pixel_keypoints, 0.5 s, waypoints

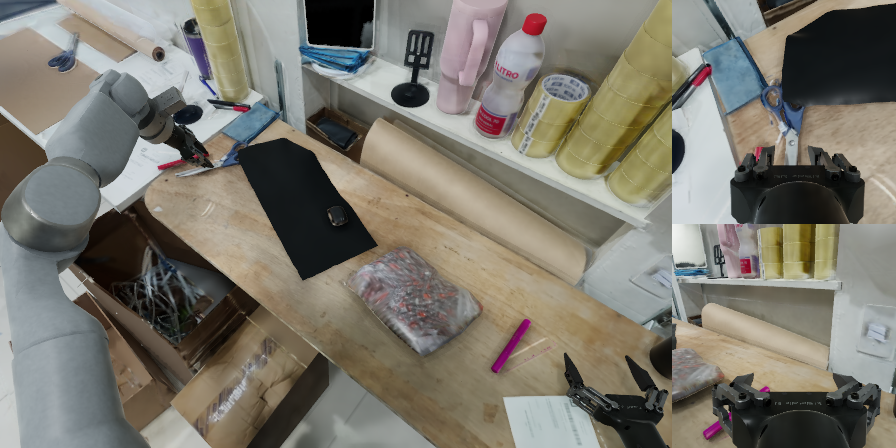R 444 222 682, 4 -62 78, 100 5 -1, 102. L -332 -170 1039, 28 22 94, 45 83 -33, 45. Camera 805, 0 -57 -82

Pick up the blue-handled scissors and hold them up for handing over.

L353385533385423532377398528
